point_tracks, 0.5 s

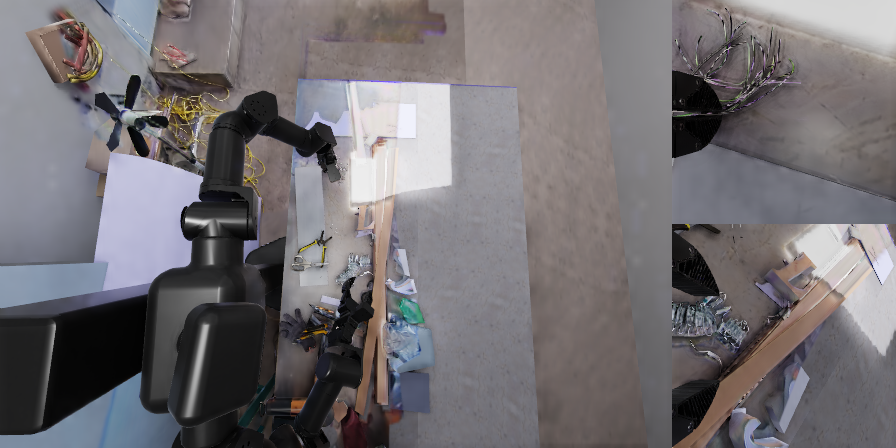R 105 257 911, 38 -48 79, 74 67 5, 79. L -42 -280 1120, -1 13 99, -94 33 -5, 2. Camera 1107, 0 -13 -99
0: (351.8, 307.7, 0.817)
1: (352.3, 277.5, 0.909)
2: (369.7, 292.9, 0.914)
10: (327.1, 159.9, 1.001)
11: (325.8, 170.3, 1.119)
12: (329.9, 169.0, 1.121)

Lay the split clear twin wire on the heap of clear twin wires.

0: (351.8, 307.7, 0.817)
1: (352.2, 277.4, 0.909)
2: (369.8, 293.0, 0.914)
10: (326.7, 157.3, 0.993)
11: (322.8, 169.1, 1.110)
12: (332.4, 165.9, 1.113)
